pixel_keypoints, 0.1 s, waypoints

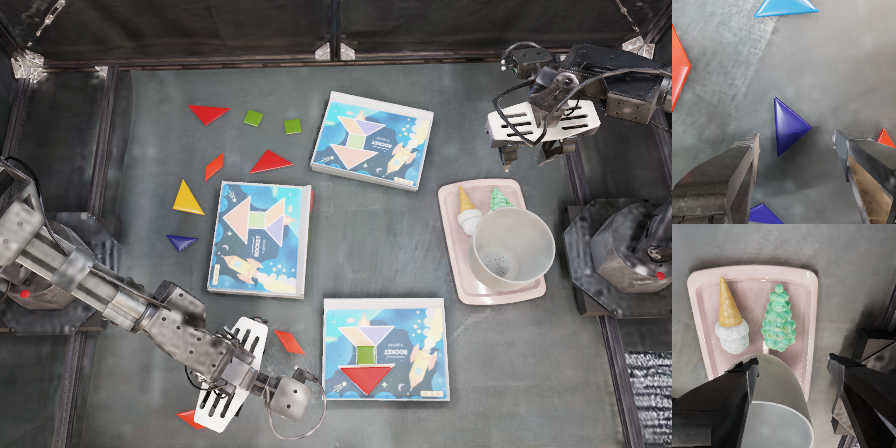R 291 -99 874, 2 39 92, 99 -11 3, 45. L -147 237 858, 0 38 93, -36 86 -35, 51. Camera 918, 0 -37 -93

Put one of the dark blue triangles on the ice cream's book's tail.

R712340500665409500709401500 L389714508391764507413695508
